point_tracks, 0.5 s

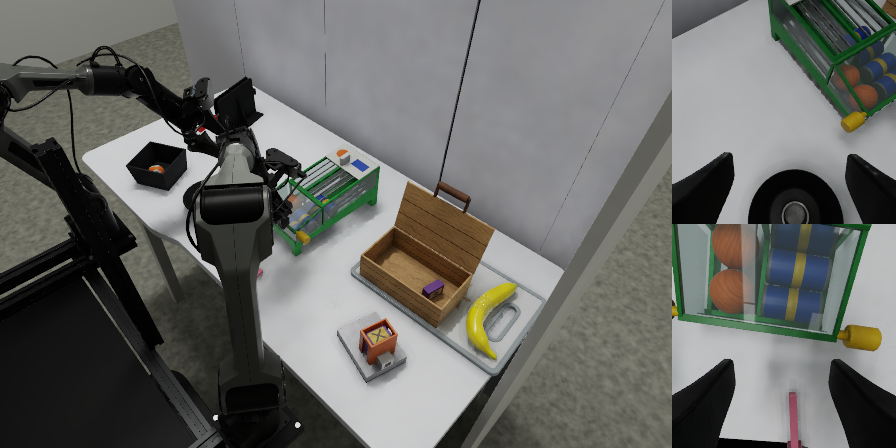R -136 -20 993, 17 50 85, 77 48 -43, 64. L -271 -192 1069, 63 47 62, 14 72 -68, 80. Camera 836, 0 -69 -73
0: (254.9, 182.2, 0.891)
1: (258.9, 205.7, 1.011)
2: (286.7, 224.0, 0.975)
10: (174.0, 108.3, 0.995)
11: (217.4, 153.9, 1.035)
12: (218.9, 128.3, 1.103)

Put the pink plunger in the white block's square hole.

0: (244.1, 202.1, 0.884)
1: (240.9, 230.1, 0.995)
2: (269.2, 249.2, 0.961)
10: (174.0, 108.3, 0.995)
11: (217.4, 154.0, 1.034)
12: (218.9, 128.3, 1.103)
